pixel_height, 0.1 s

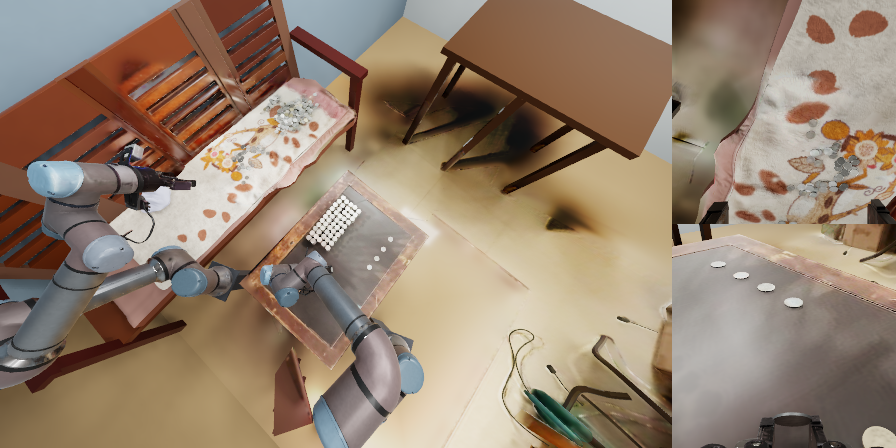R -36 971 15, 78 62 7, 10 0 -100, 24. L -554 637 331, 16 87 46, -94 -1 33, 88. Camera 989, 0 97 25, 100 0 0

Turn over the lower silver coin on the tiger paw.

R329270017500499497521
